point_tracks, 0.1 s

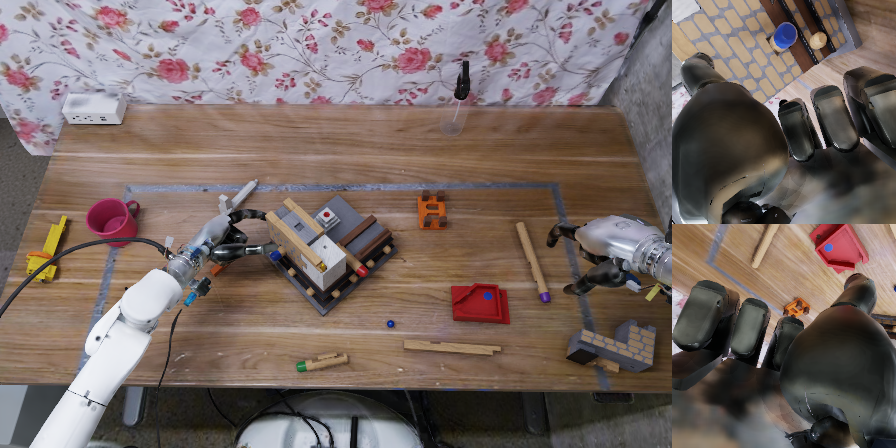R 378 72 843, -26 49 83, 9 87 -49, 70, tips -6 -132 242, -7 -217 242, 9 -150 145, 31 -152 139, 49 -153 126. L -136 29 1027, 95 7 29, -22 -51 83, 88, tips -44 123 228, -46 227 225, -17 159 128, 3 163 122, 21 171 111. Camera 1041, 0 -49 -87
0: (617.5, 233.1, 0.744)
1: (557.2, 243.3, 0.865)
2: (573.8, 293.2, 0.822)
3: (-0.006, -0.132, 0.242)
4: (-0.007, -0.217, 0.242)
5: (0.009, -0.150, 0.145)
6: (0.031, -0.152, 0.139)
7: (0.049, -0.153, 0.126)
10: (207.1, 234.5, 0.992)
11: (265.7, 224.6, 1.072)
12: (271.5, 253.4, 0.982)
13: (-0.044, 0.123, 0.228)
14: (-0.046, 0.227, 0.225)
15: (-0.017, 0.159, 0.128)
16: (0.003, 0.163, 0.122)
17: (0.021, 0.171, 0.111)

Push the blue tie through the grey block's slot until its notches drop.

0: (617.6, 233.1, 0.744)
1: (557.2, 243.0, 0.866)
2: (573.9, 293.6, 0.821)
10: (205.7, 234.2, 0.990)
11: (264.3, 223.6, 1.071)
12: (270.4, 253.3, 0.981)
13: (-0.044, 0.124, 0.229)
